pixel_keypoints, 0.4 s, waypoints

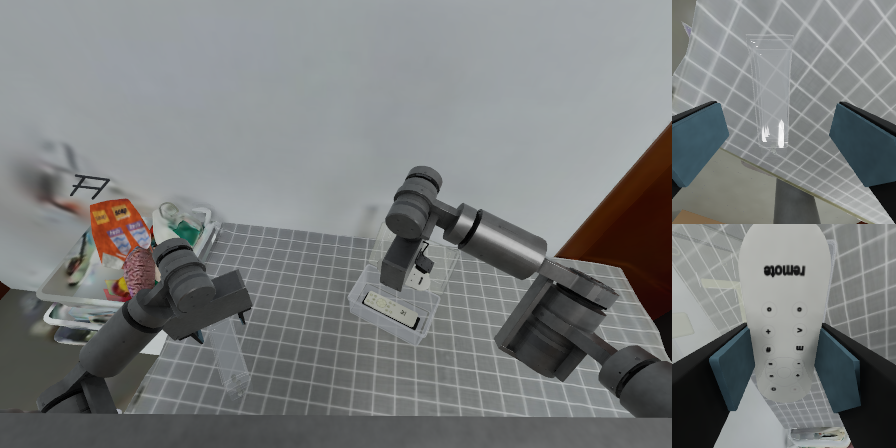R 143 104 695, 6 58 81, -50 72 -48, 42. L -246 217 683, -4 62 79, 88 -35 32, 82. Base. Camera 788, 0 -66 -75

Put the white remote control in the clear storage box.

R563555639560587608551609614 L370616500408637499363667502 B500500500
